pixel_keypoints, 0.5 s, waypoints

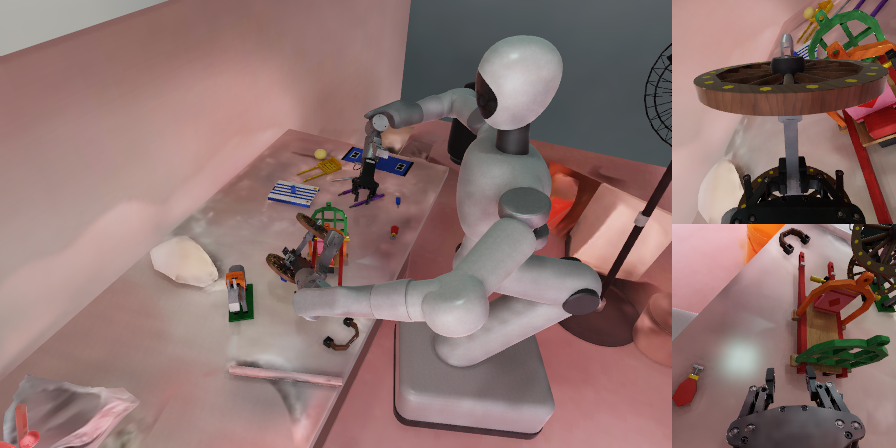R 89 -86 1397, -18 97 -15, -94 -22 -27, 34. L -116 88 1209, -27 -37 89, 76 48 43, 12. Camera 1016, 0 -75 -66

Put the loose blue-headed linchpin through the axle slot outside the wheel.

R559401562562449600550447610 L469575500463548498458543502
